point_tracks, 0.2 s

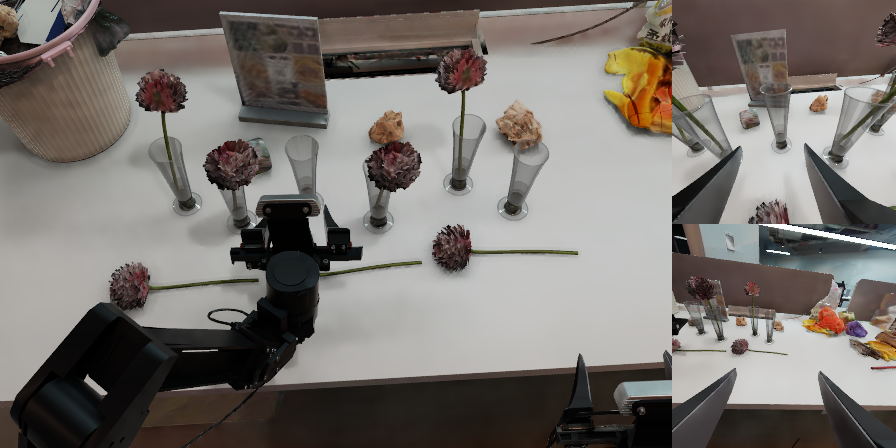R 313 152 710, 1 -81 59, 99 -6 -10, 88. L -51 -15 905, 1 -73 68, 100 -1 -3, 71. Camera 849, -4 -53 -84
0: (655.4, 478.7, 0.640)
1: (573.5, 366.0, 0.716)
2: (676.4, 362.1, 0.705)
10: (294.3, 281.7, 0.823)
11: (332.0, 212.8, 0.903)
12: (266.6, 213.3, 0.906)

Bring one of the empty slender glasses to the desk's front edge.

10: (296.2, 276.5, 0.827)
11: (333.2, 208.4, 0.907)
12: (268.6, 209.0, 0.910)
